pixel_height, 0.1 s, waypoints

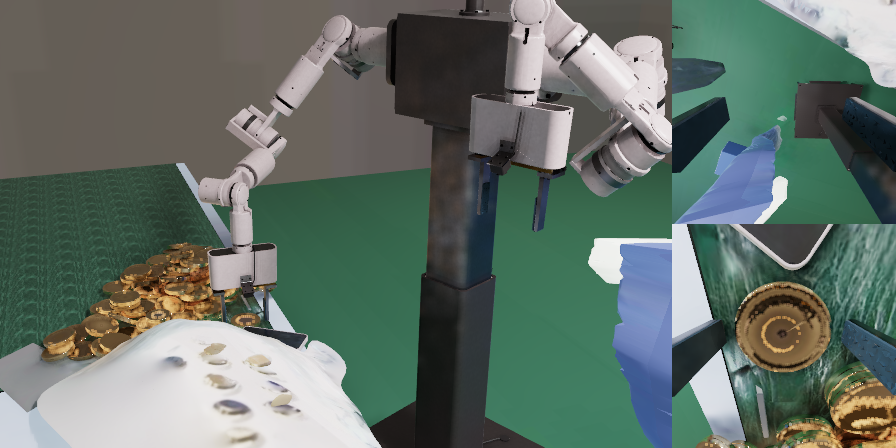R -221 853 1667, 0 100 0, -95 0 -32, 94. L 278 399 1141, -1 100 0, -70 -1 71, 94. Base. Camera 868, 0 34 94, 100 0 0

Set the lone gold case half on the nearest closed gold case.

R246318016500500500496 L511214469500500500500 B500500500
